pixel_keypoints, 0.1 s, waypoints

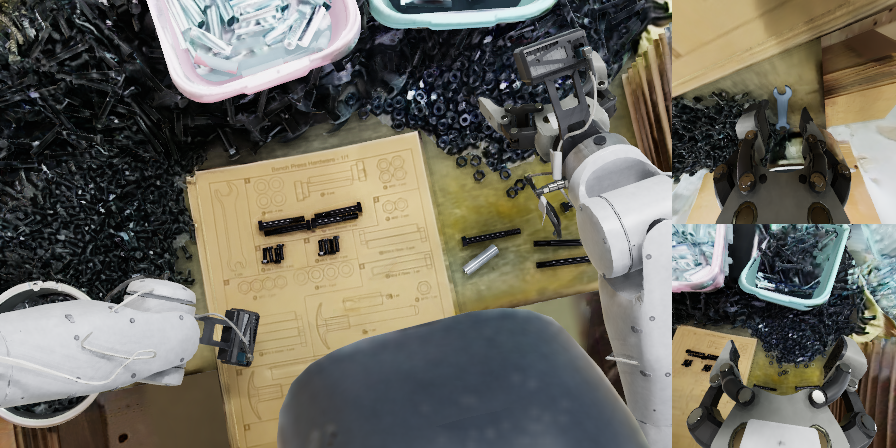R 219 -161 1052, -28 -66 70, 94 -34 5, 121. L -232 147 1218, -17 13 98, -15 98 -16, 39. Camera 1242, 0 -16 -99

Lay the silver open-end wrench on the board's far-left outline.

L322667508318707507328635508
